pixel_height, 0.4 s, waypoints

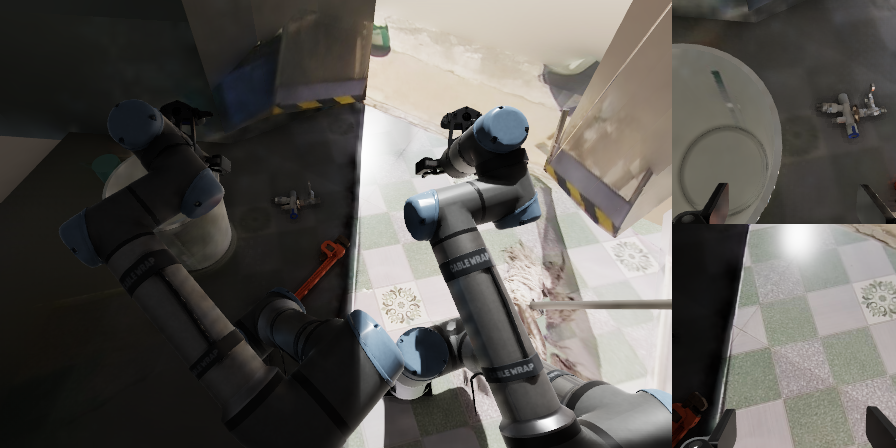R 272 642 575, 0 88 47, 100 0 -1, 87. L -304 627 562, -2 88 48, 100 3 0, 87. Camera 1056, 2 83 55, 100 -2 0

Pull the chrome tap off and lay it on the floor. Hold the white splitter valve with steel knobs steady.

R419173373485522510500 L227162409495474499500
